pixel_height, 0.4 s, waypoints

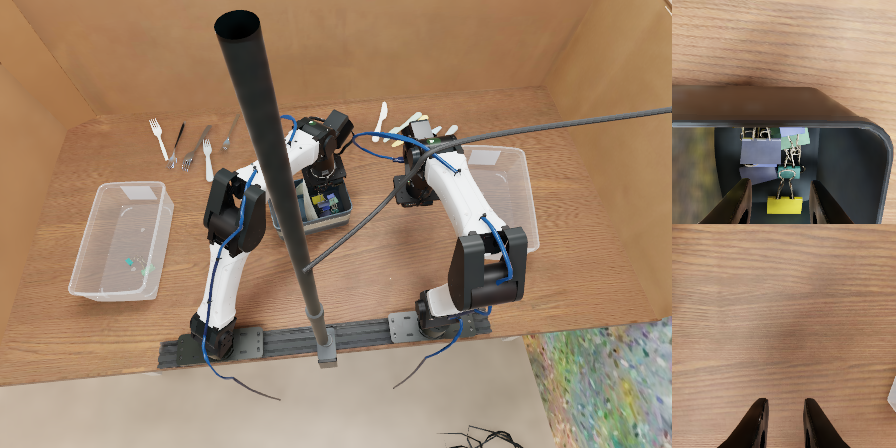R 164 801 474, -1 99 16, 100 0 10, 19. L -44 861 564, 3 99 16, 96 -8 28, 30. Camera 965, -2 89 46, 100 2 0

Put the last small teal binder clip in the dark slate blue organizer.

R411201164500500500501 L305177158504511496499
